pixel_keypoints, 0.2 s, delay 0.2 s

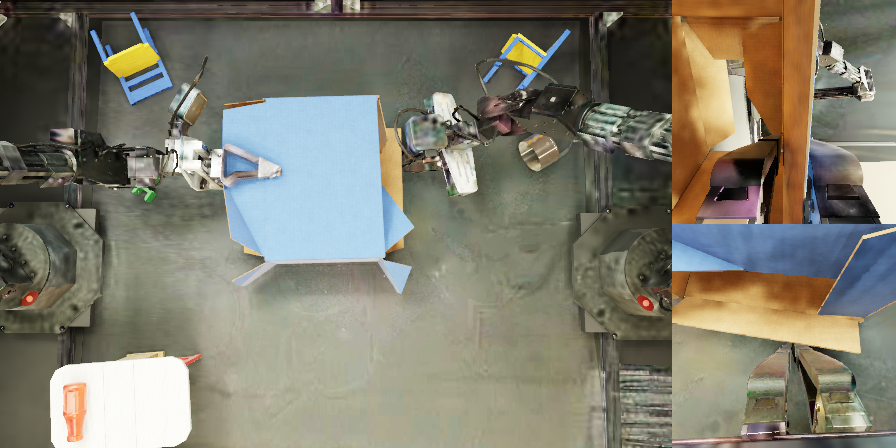R 110 -91 833, -64 25 73, -22 -97 14, 0. L -86 -72 717, 100 -1 -1, -1 -11 -99, 3. Camera 848, -1 -10 -99

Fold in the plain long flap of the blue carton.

R607370468547421471544402470 L351423500437419503439423497
